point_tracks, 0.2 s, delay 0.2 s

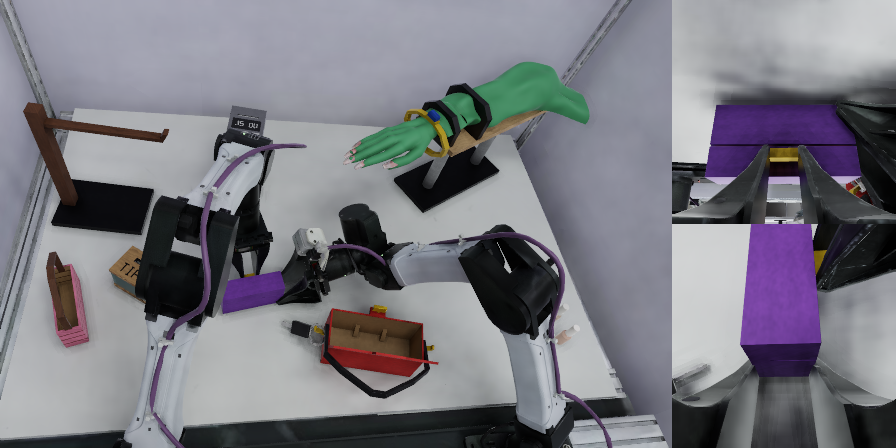R -106 125 933, -95 29 -10, -30 -80 52, 36. L -163 84 905, -13 69 71, 93 -17 33, 22. Camera 859, 18 -57 -80
0: (340.2, 270.8, 0.945)
1: (283.9, 303.0, 0.918)
2: (276.7, 277.4, 0.947)
10: (247.6, 224.5, 0.820)
11: (258.8, 267.4, 0.912)
12: (236.5, 272.0, 0.898)

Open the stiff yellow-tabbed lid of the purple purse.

0: (340.2, 270.7, 0.945)
1: (281.5, 294.6, 0.927)
2: (278.9, 285.4, 0.937)
10: (253.0, 232.7, 0.778)
11: (260.9, 267.3, 0.882)
12: (238.9, 271.9, 0.869)
